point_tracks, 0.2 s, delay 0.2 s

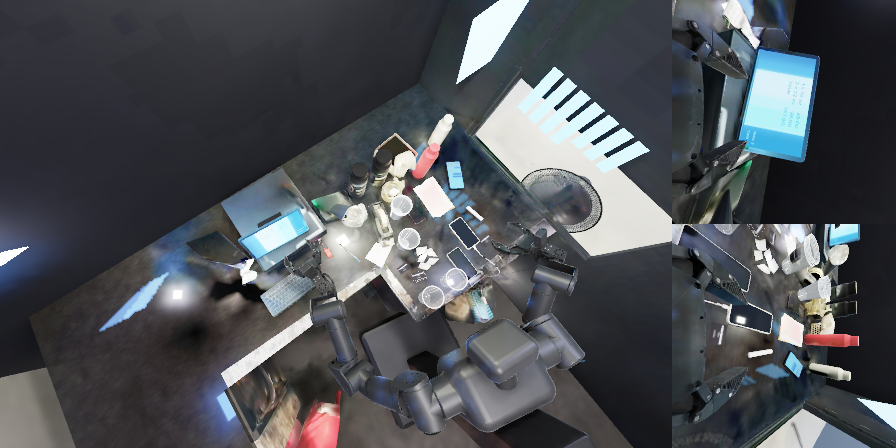R 724 29 1254, -56 -41 72, 73 -66 18, 108. L -182 94 1204, -59 -66 46, 77 -64 6, 108. Camera 1325, 0 -28 -96
0: (524.4, 242.6, 1.168)
1: (487.7, 239.9, 1.243)
2: (505.3, 221.0, 1.266)
10: (309.1, 266.1, 1.148)
11: (305.4, 236.3, 1.208)
12: (282.5, 255.4, 1.200)

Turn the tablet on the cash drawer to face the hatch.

10: (278.0, 281.0, 1.117)
11: (282.3, 248.4, 1.166)
12: (257.7, 263.3, 1.184)
